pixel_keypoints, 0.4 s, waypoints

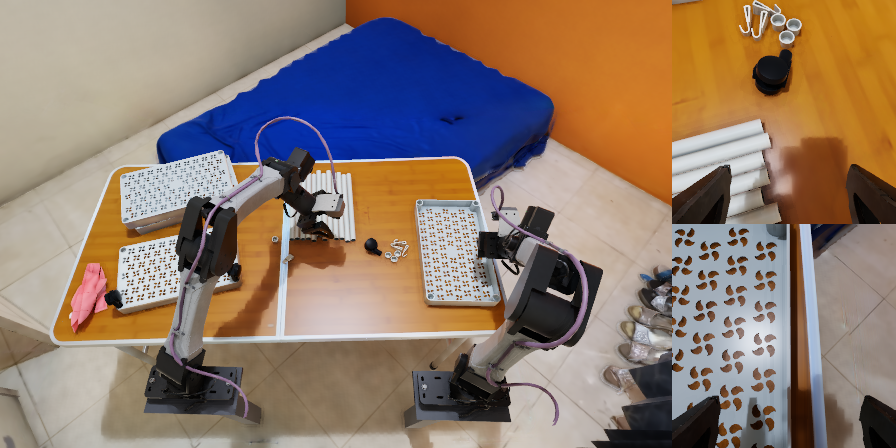R 429 51 1005, 2 -5 100, 100 2 -2, 70. L -9 4 995, 67 54 51, -24 81 -54, 59. Camera 947, -1 -53 -85

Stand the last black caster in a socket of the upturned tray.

R676535500640527500670528500 L481464533504525522516488523
